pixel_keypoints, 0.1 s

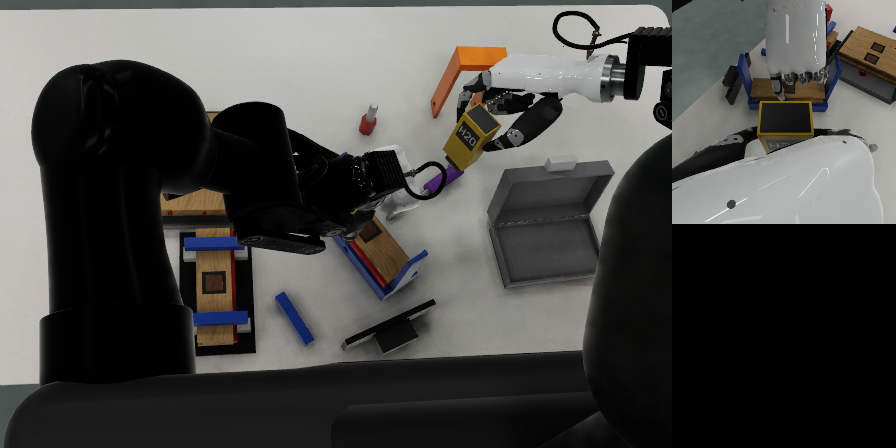R 172 -111 853, -68 67 31, -63 -74 23, 39, tips -36 116 223, -29 171 204, -40 120 159, -60 125 150, -80 130 142. L 44 -2 893, -14 54 83, 78 -46 43, 76, tips 35 97 227, 26 189 204, 41 123 159, 61 128 151, 82 134 144. Camera 879, 14 -40 -91

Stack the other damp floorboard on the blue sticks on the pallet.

R711262500642376505632359495t500499500i500500500m500500500l500500500 L549423514556481511504529513t500500500
